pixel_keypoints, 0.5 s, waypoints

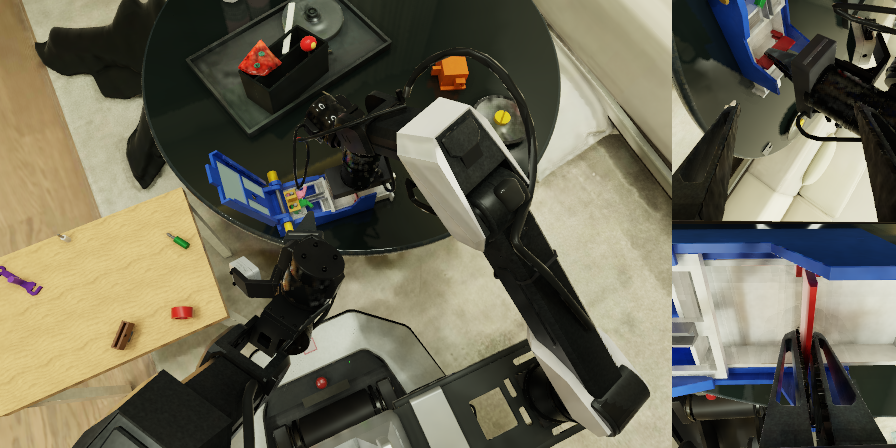R 35 -63 769, -2 29 96, 95 -30 12, 4. L -30 17 616, 12 -56 82, -7 -83 -56, 68. Camera 742, 0 -34 -94

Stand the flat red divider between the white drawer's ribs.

R523408512514455508522451508 L466600501478483503483549499
